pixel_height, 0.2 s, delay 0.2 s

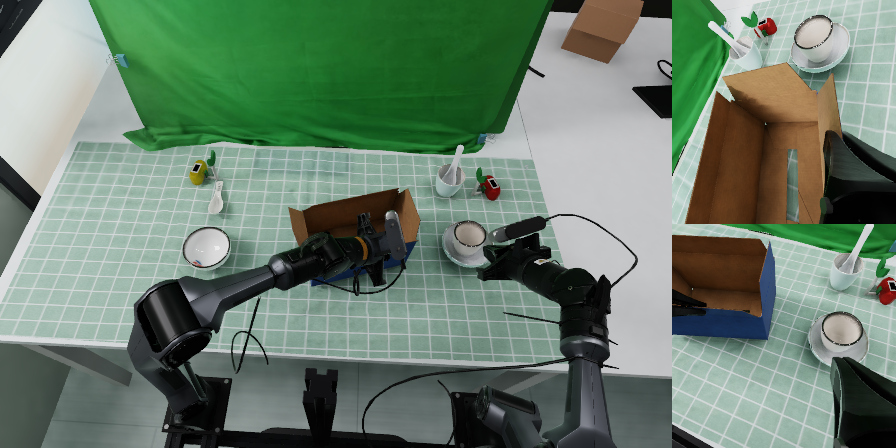R 325 719 378, -25 71 66, 94 0 34, 0. L 131 768 412, 59 68 44, 23 38 -89, 3. Camera 938, 2 85 52, 100 -3 0

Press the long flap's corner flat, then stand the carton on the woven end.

R491252220500500500500 L374243178501527496497
